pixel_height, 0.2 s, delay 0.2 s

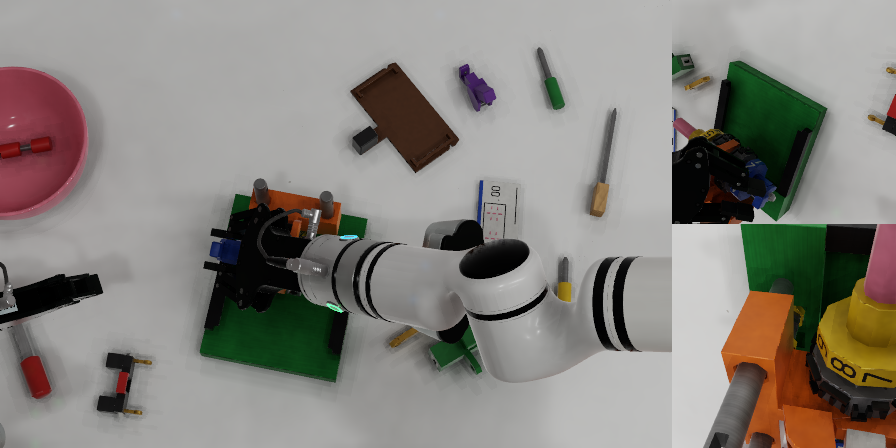R -100 945 273, -66 69 31, -20 24 -95, 25. L -218 916 230, 49 78 38, -81 57 -14, 23. Camera 1035, 0 95 30, 100 0 0

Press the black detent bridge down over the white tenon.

R222252090500500500501 L086305112501515533499
